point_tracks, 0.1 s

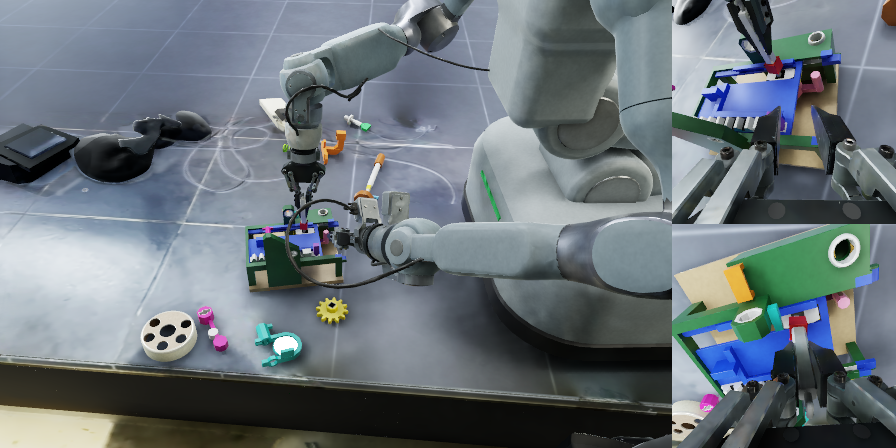R -72 -23 1183, -3 89 46, 100 6 -5, 12. L -1 25 1112, -45 -4 89, 89 5 45, 24. Camera 873, 0 -76 -65
0: (303.5, 162.6, 1.128)
1: (296.3, 213.3, 1.184)
2: (310.6, 214.1, 1.182)
10: (363.9, 240.3, 1.005)
11: (345.0, 236.7, 1.122)
12: (325.9, 235.7, 1.103)

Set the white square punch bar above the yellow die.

0: (304.2, 166.0, 1.134)
1: (299.9, 216.4, 1.189)
2: (308.8, 216.9, 1.188)
10: (363.9, 240.2, 1.005)
11: (344.9, 236.6, 1.122)
12: (325.9, 235.7, 1.103)
